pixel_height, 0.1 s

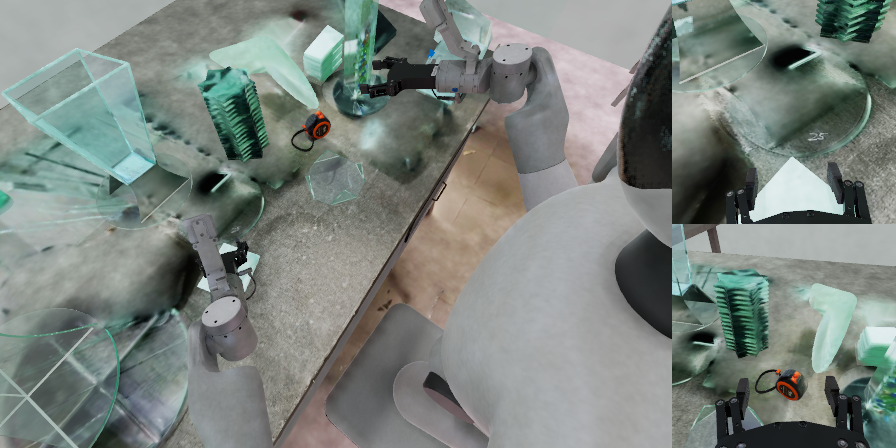R 77 465 609, -88 29 37, 38 -2 92, 71. L -246 665 305, -35 54 77, 91 0 41, 66. Camera 711, 0 87 49, 100 0 0

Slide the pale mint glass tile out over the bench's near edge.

L224246029500500500501
